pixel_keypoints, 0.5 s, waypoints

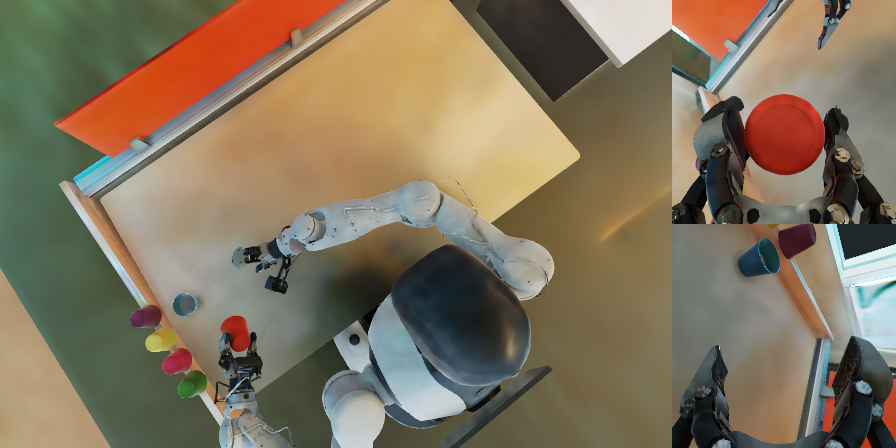R -276 127 1220, -83 44 34, -50 -34 -80, 98. L -274 316 1140, -13 -91 40, 85 11 51, 66. Camera 1454, 0 -12 -99

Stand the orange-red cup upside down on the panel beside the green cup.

R438533508422566511394549505 L398769497399701494383706518
